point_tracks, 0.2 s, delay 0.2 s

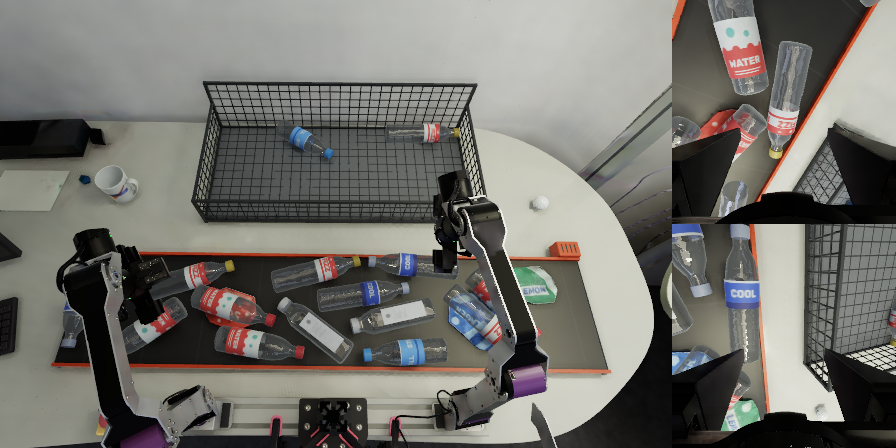R 231 19 884, -2 10 99, 4 -99 10, 79. L -405 132 836, -9 15 98, -46 -88 9, 79. Camera 1048, 1 -45 -90
0: (452.9, 227.4, 0.765)
1: (436.0, 254.1, 0.879)
2: (436.7, 210.9, 0.889)
10: (124.9, 284.8, 0.718)
11: (140.2, 264.1, 0.841)
12: (159.2, 305.2, 0.832)

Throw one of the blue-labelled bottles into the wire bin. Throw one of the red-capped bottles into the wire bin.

0: (445.6, 231.5, 0.812)
1: (430.6, 263.7, 0.915)
2: (430.8, 223.4, 0.941)
10: (117.4, 296.7, 0.757)
11: (133.9, 284.2, 0.882)
12: (153.2, 322.1, 0.860)
